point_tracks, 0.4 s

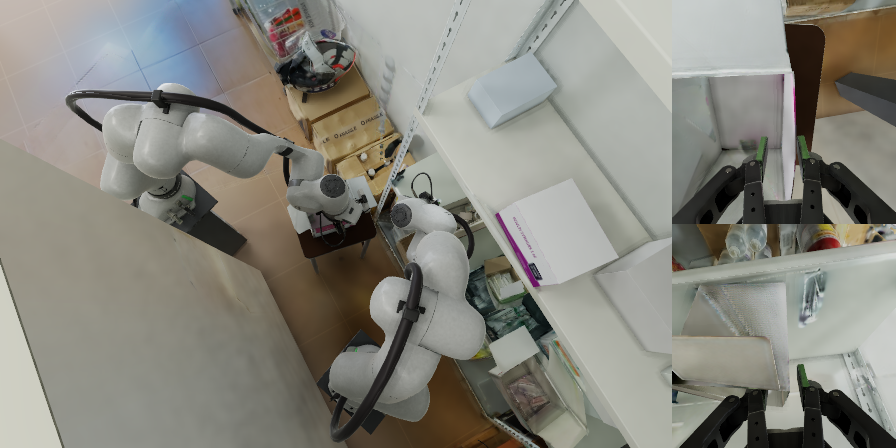R 366 -51 1329, 54 -8 84, -40 -90 18, 38. L 0 -9 1345, 3 27 96, 36 90 -27, 39. Camera 2141, -1 -23 -97
0: (427.6, 211.3, 1.229)
1: (442.6, 217.0, 1.324)
2: (435.3, 202.5, 1.334)
10: (335.0, 211.4, 1.230)
11: (338.8, 229.0, 1.337)
12: (333.0, 214.3, 1.353)

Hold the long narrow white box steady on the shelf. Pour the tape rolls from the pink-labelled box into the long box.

0: (429.3, 206.4, 1.143)
1: (445.1, 213.0, 1.238)
2: (437.4, 197.5, 1.249)
10: (332.4, 202.8, 1.156)
11: (336.8, 222.3, 1.263)
12: (330.7, 207.0, 1.279)
